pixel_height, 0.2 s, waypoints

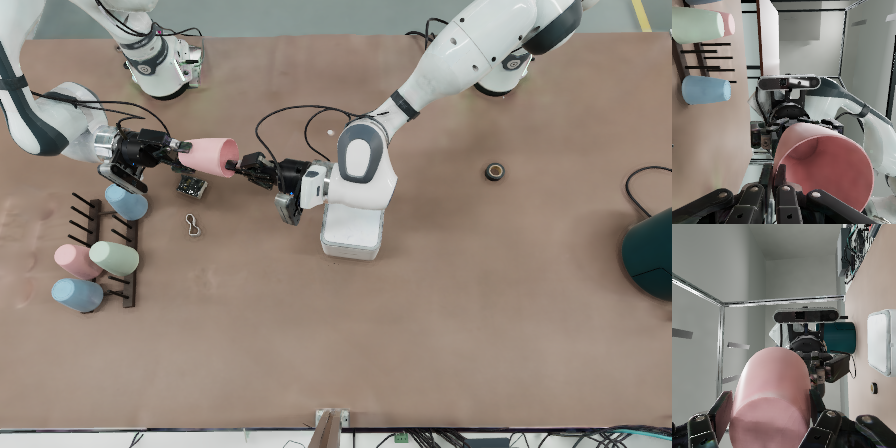R -306 742 428, 96 -17 -22, 16 99 -3, 64. L -238 769 419, -97 5 23, -5 -100 0, 4. Camera 1054, -2 94 35, 100 2 0

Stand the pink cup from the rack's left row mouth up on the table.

R197157310500501500521 L233166286500500500496
